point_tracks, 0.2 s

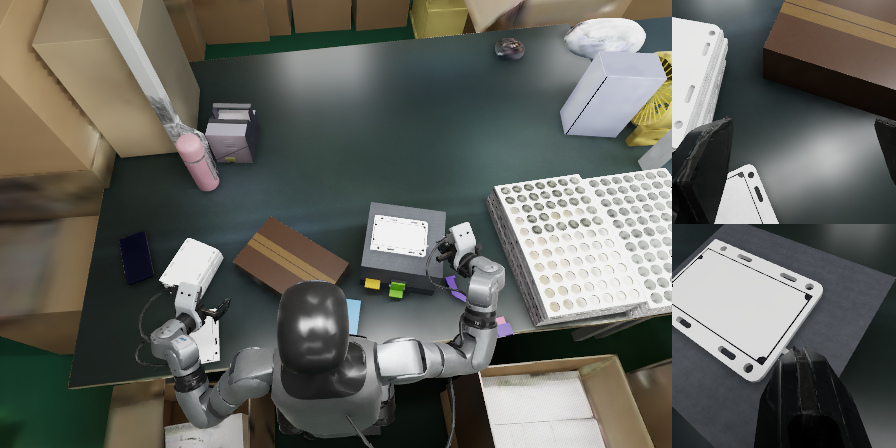R 261 51 1021, -40 -36 85, 90 -32 29, 0. L -307 183 1014, 32 -39 86, 95 19 -26, 80. Camera 1120, -2 -47 -88
0: (472.2, 265.2, 0.919)
1: (436.5, 245.4, 1.018)
2: (443.1, 242.8, 1.024)
10: (182.3, 326.4, 0.910)
11: (230.8, 301.8, 1.001)
12: (196.1, 292.5, 1.027)

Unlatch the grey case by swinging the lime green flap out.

0: (470.1, 259.2, 0.930)
1: (434.9, 239.9, 1.028)
2: (441.4, 237.3, 1.034)
10: (180.9, 326.7, 0.912)
11: (228.9, 303.5, 1.006)
12: (194.0, 295.1, 1.031)
